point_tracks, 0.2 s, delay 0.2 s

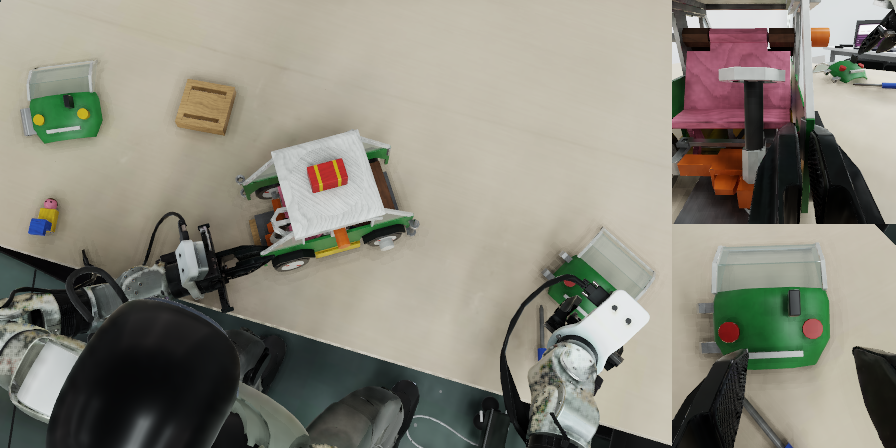R 336 124 853, 54 -27 80, 68 70 -22, 59. L -95 41 880, 96 -29 -2, 27 92 -29, 6. Camera 928, 0 -30 -95
0: (570.6, 359.6, 0.757)
1: (570.6, 297.3, 0.861)
2: (616.9, 341.8, 0.844)
10: (180.7, 280.3, 0.883)
11: (267.9, 263.9, 0.876)
12: (263.3, 245.8, 0.884)

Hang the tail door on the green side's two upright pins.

0: (578.7, 359.6, 0.748)
1: (580.5, 296.3, 0.851)
2: (628.0, 341.9, 0.832)
10: (180.8, 280.3, 0.883)
11: (267.4, 261.7, 0.877)
12: (263.9, 247.8, 0.883)
